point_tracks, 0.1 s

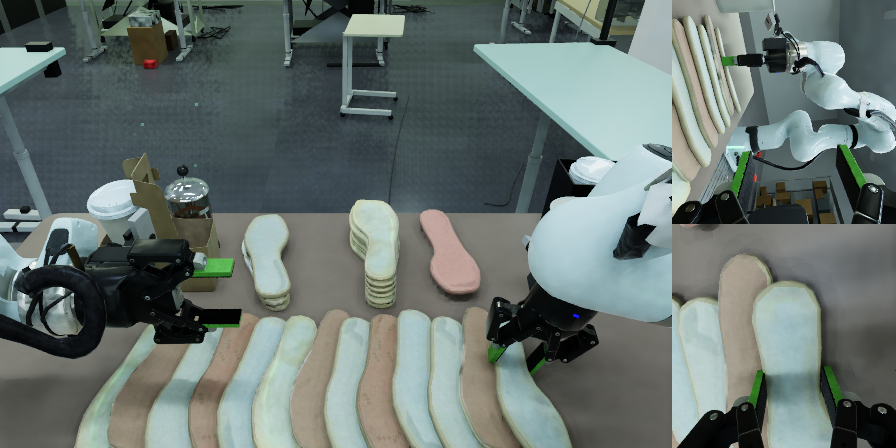R 249 190 685, -24 73 64, 96 29 3, 53. L -117 80 556, 100 0 1, 0 -80 -60, 75. Camera 562, 0 -83 -56
0: (558.6, 305.6, 0.609)
1: (488.3, 351.7, 0.684)
2: (537.5, 366.6, 0.686)
10: (127.3, 294.9, 0.555)
11: (227.5, 262.8, 0.527)
12: (237.9, 322.8, 0.584)

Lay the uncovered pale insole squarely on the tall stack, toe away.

0: (558.9, 290.2, 0.605)
1: (501.5, 342.1, 0.681)
2: (523.8, 348.6, 0.682)
10: (127.3, 294.9, 0.555)
11: (227.5, 262.7, 0.527)
12: (238.0, 322.9, 0.584)
